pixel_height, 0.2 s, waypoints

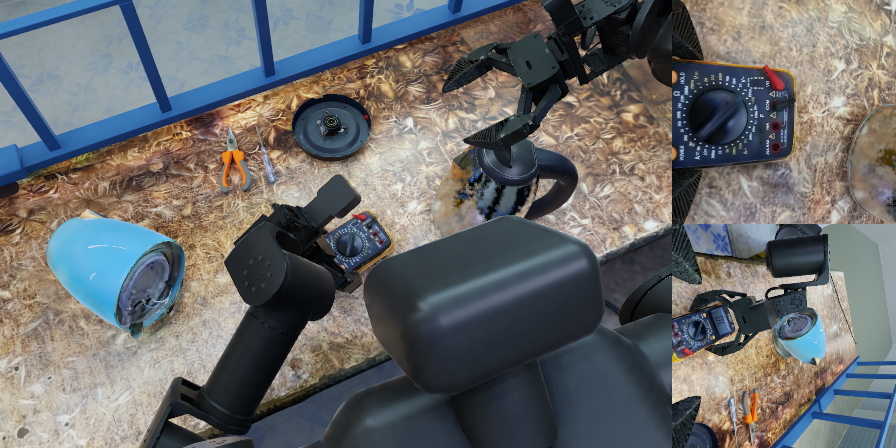R 149 668 528, -83 51 -21, -20 8 98, 95. L 15 948 456, 44 85 30, 56 1 -83, 88. Camera 951, 0 88 48, 100 0 0

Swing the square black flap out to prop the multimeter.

R444124285501501502500 L344254013499499500459
